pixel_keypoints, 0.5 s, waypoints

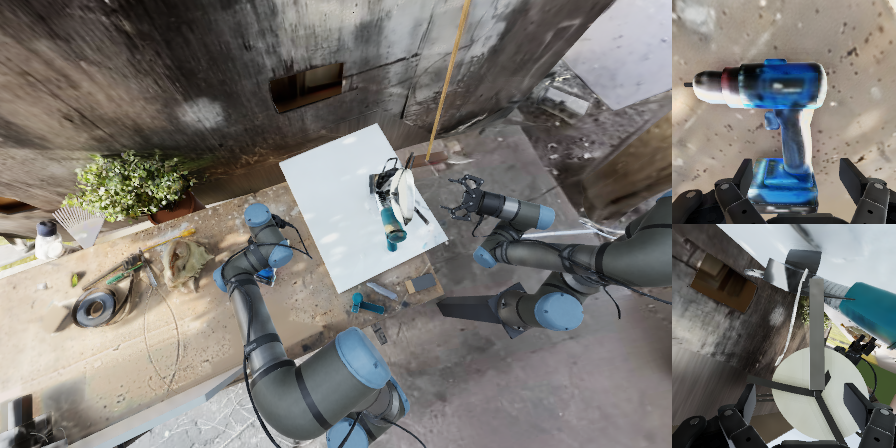R 367 -105 868, -93 -28 23, -24 96 17, 88. L -261 125 1017, -8 49 87, 94 32 -9, 88. Camera 1093, -1 -29 -96

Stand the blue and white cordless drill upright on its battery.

R644467500612431500602477500 L434536574448564557425552557
